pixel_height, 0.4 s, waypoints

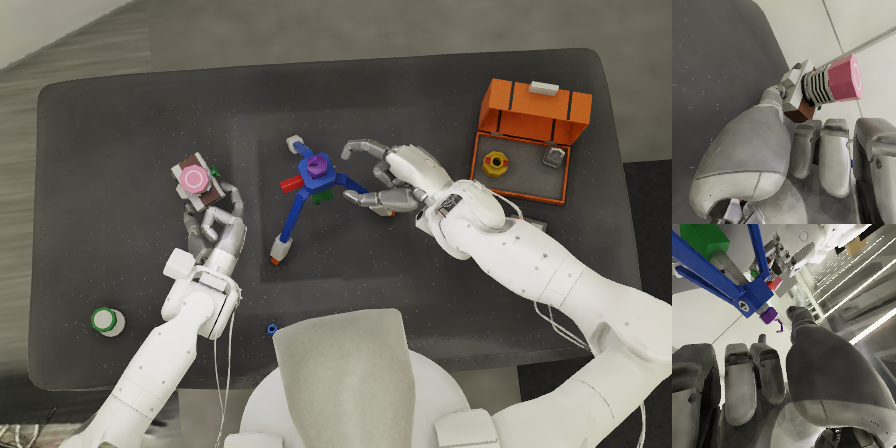R 23 1285 407, -92 39 0, 6 13 -99, 53, tips -54 -66 199, -50 -127 197, -23 -77 97, -4 -81 91, 15 -88 82. L -241 1396 399, -51 10 85, 85 -9 52, 60, tips -51 64 200, -50 137 200, -21 75 100, -1 76 94, 18 83 84. Camera 1538, 0 97 24, 100 0 0

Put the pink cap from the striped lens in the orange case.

R360185238505485482502t500500500i500500500 L219208187514516505484t500500500i500500500m500500500r500500500
